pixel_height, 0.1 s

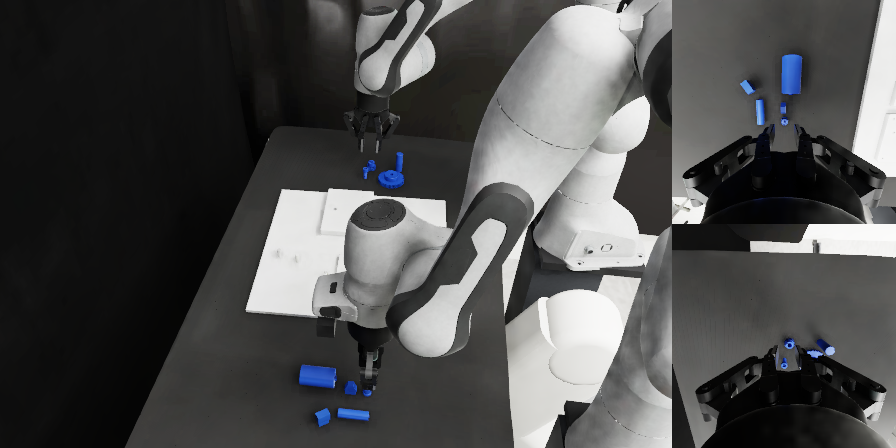R 83 810 1269, -2 100 0, 99 2 -11, 28. L 55 819 609, 0 100 0, 11 0 99, 32. Camera 880, 0 64 77, 100 0 0

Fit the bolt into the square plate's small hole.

R369140095500500498501 L370371061500500500501
